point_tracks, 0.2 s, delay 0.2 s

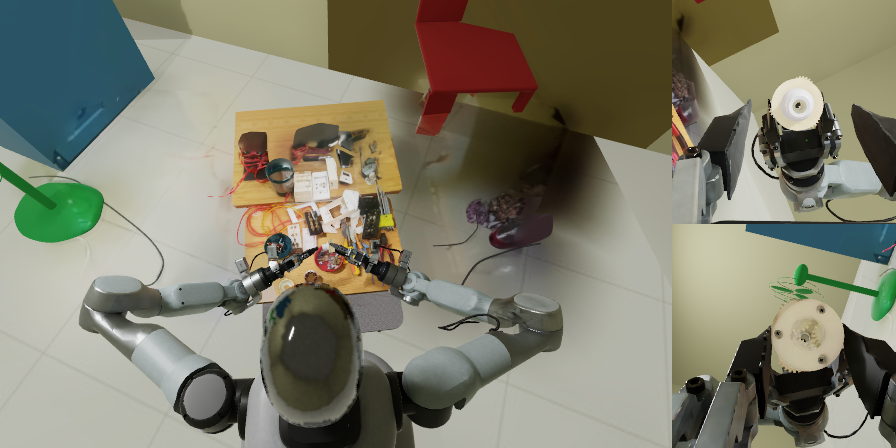R -10 71 1113, -90 -43 6, -5 23 97, 40. L -66 81 1109, 88 -48 8, 8 -2 -100, 60. Camera 1247, 1 -47 -88
0: (366.6, 262.3, 1.106)
1: (333.2, 244.5, 1.084)
2: (332.5, 247.6, 1.142)
10: (282.2, 267.3, 1.099)
11: (315.7, 249.9, 1.069)
12: (315.2, 248.6, 1.149)

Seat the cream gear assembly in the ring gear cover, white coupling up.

0: (366.6, 262.3, 1.106)
1: (333.1, 244.8, 1.089)
2: (332.6, 247.3, 1.137)
10: (286.6, 266.5, 1.099)
11: (320.1, 248.8, 1.078)
12: (319.5, 247.9, 1.140)
